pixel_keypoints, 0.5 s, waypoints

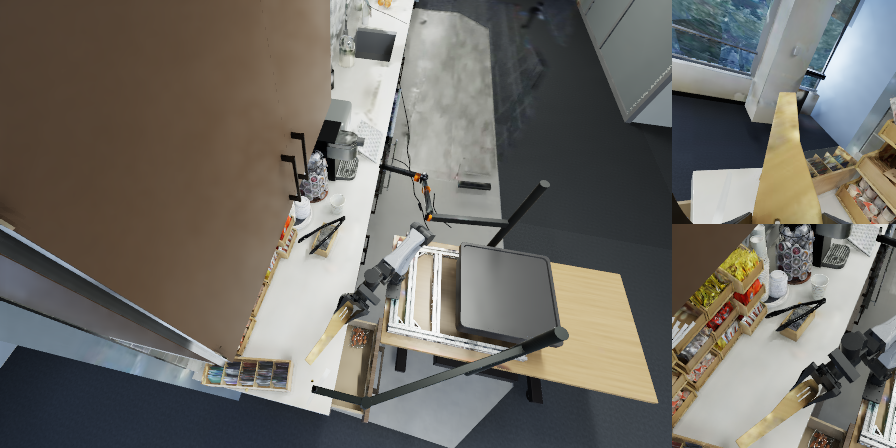R 21 367 1232, -64 69 -35, -74 -68 1, 54. Camera 1719, 0 -54 -84

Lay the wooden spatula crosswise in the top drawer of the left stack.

R528645554525687587517683589
